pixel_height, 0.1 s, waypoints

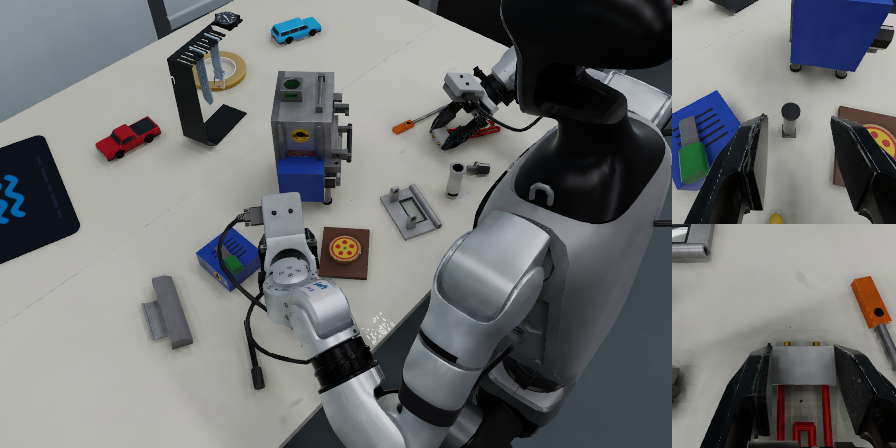R 185 698 738, -69 67 -26, -36 -1 93, 40. L -69 633 472, -12 49 86, 99 -2 14, 41. Camera 711, 0 79 61, 100 0 0

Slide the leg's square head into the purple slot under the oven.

R441137013500500499460 L284232055499499501501
